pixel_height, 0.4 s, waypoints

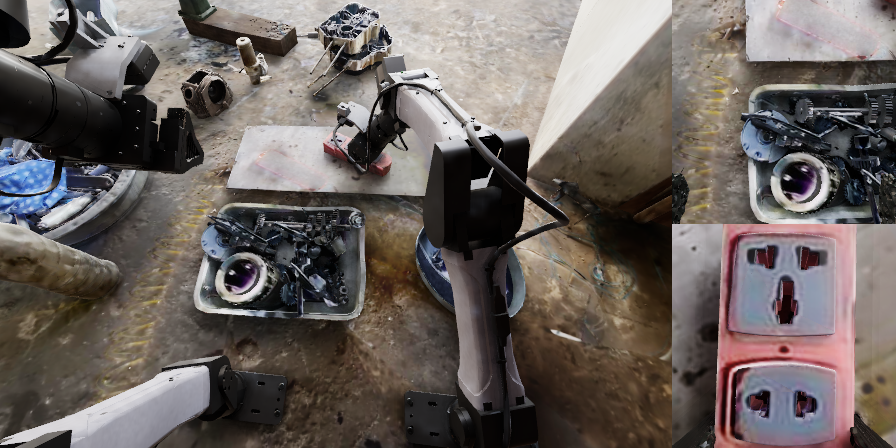R 28 525 474, -45 87 22, 53 6 84, 47. L -232 252 239, 3 89 46, 99 1 -10, 94. Camera 557, -4 88 47, 100 5 0

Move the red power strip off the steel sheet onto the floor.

R358142073507501501456
